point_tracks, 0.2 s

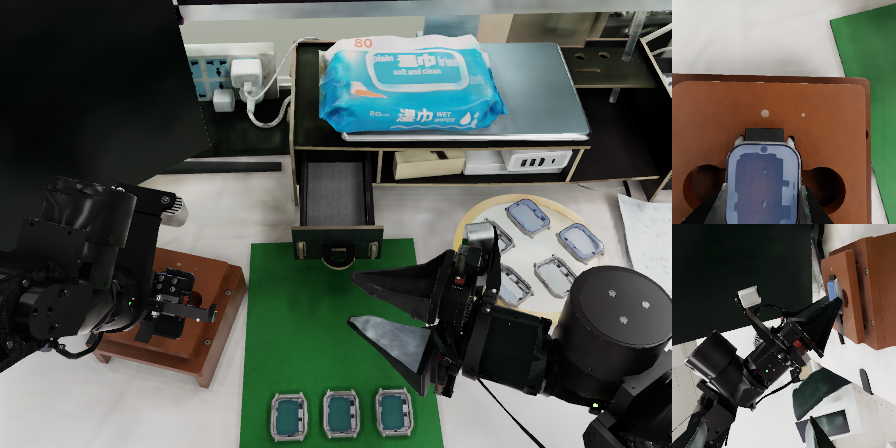R 22 66 476, -92 -24 31, 2 77 64, 48. L -186 76 601, 10 11 99, 97 20 -12, 36. Camera 604, 0 -60 -80
0: (509.3, 348.5, 0.438)
1: (362.8, 275.1, 0.454)
2: (361.9, 330.5, 0.497)
10: (100.2, 298.8, 0.482)
11: (183.8, 302.7, 0.597)
12: (133.6, 290.9, 0.604)

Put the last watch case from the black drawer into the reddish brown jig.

0: (509.3, 348.5, 0.438)
1: (362.8, 275.0, 0.454)
2: (361.9, 330.3, 0.497)
10: (100.2, 298.9, 0.482)
11: (189.7, 304.2, 0.597)
12: (128.1, 289.6, 0.605)
